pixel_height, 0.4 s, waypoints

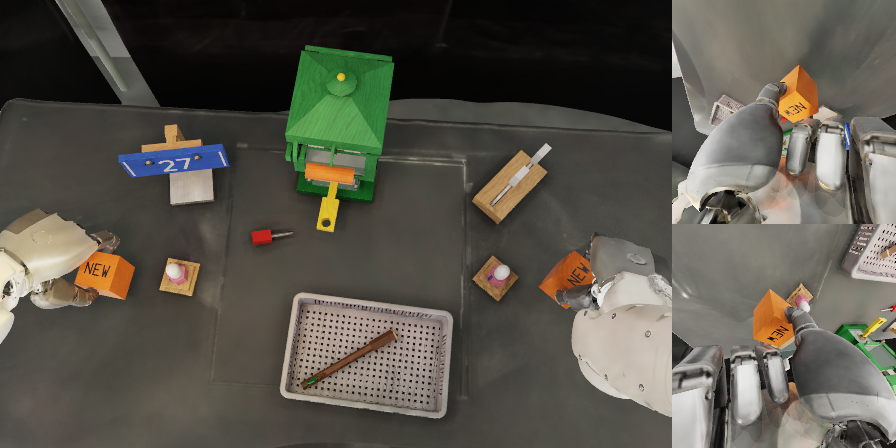R 331 822 179, 0 100 0, -68 0 -73, 46, tips -52 -67 200, -51 -125 201, -25 -77 96, -5 -80 91, 13 -87 82. L -332 822 192, 0 100 -1, 21 1 98, 46, tips -49 68 198, -49 126 198, -25 77 98, -4 79 93, 14 85 83. Camera 950, 0 95 30, 100 0 0

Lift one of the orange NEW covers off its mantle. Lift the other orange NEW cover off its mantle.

R600289123501501500487i500500500 L072279123500501500487r500500500
